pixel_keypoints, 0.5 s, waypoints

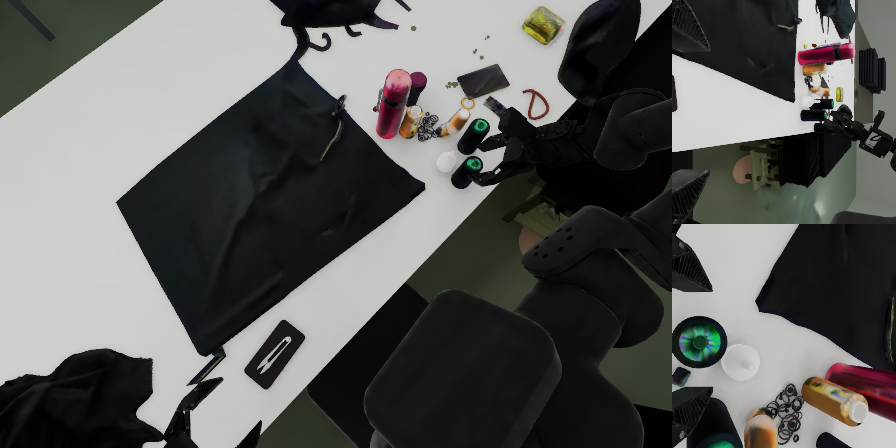R 358 -159 946, -47 5 88, 36 -90 24, 84. L -166 316 682, 63 -54 56, 73 66 -18, 100. Camera 994, 0 -26 -97

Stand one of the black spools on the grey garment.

R677398521631437520641389518 L356839500432789501390721499
